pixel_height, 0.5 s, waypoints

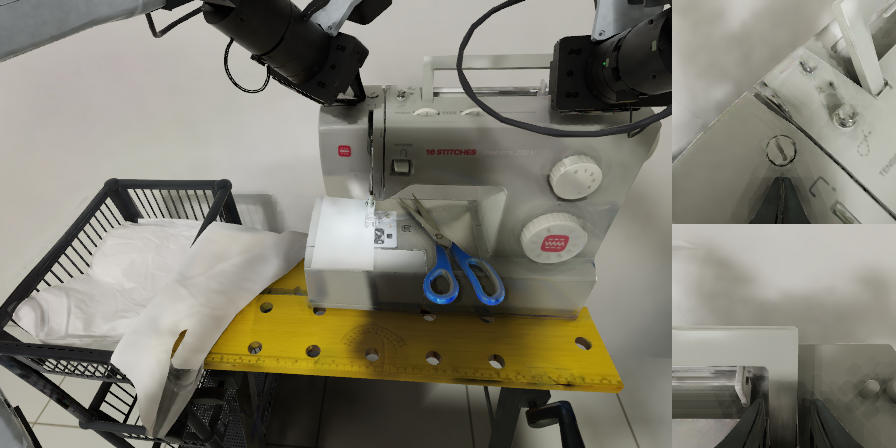R 255 201 437, 10 54 84, 100 -4 -9, 23. L 11 203 453, 55 70 47, 64 1 -77, 0. Camera 498, -4 67 75, 100 6 0

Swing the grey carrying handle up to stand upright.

R569075306505499503500 L352120265492500508500
